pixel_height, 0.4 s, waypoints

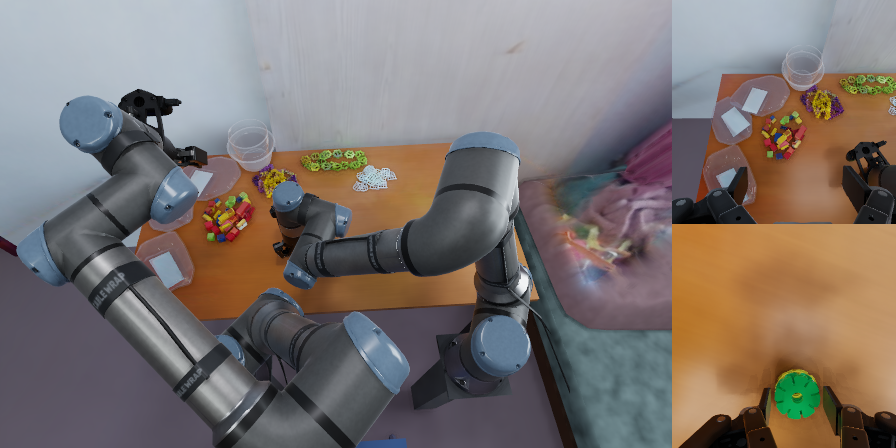R -130 1055 523, 0 100 0, 91 0 40, 52. L -347 637 528, -4 87 49, 100 1 6, 87. Camera 1079, -2 86 51, 100 2 0

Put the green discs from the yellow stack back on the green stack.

R300253024500533500488
